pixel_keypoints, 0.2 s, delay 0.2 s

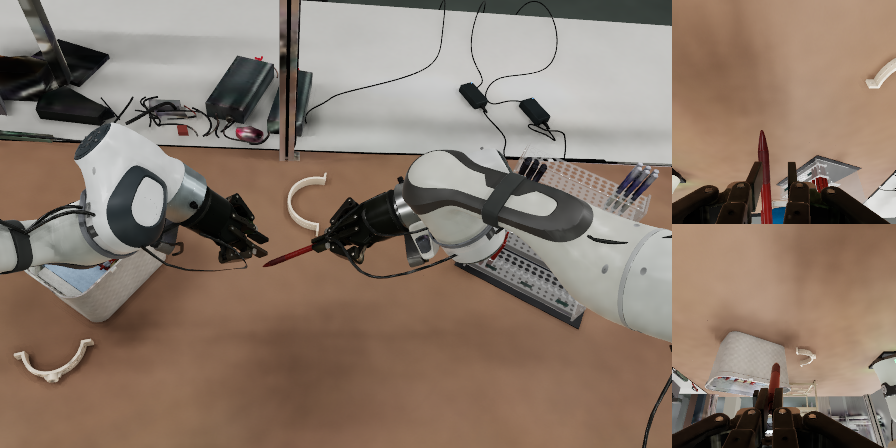R -29 37 937, -82 36 44, 6 83 -56, 9. L -141 40 957, 55 43 71, -2 -85 53, 25. Camera 1097, 9 -57 -82

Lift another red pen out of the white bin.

R574476491519510498520524502 L355487489403519489398548496
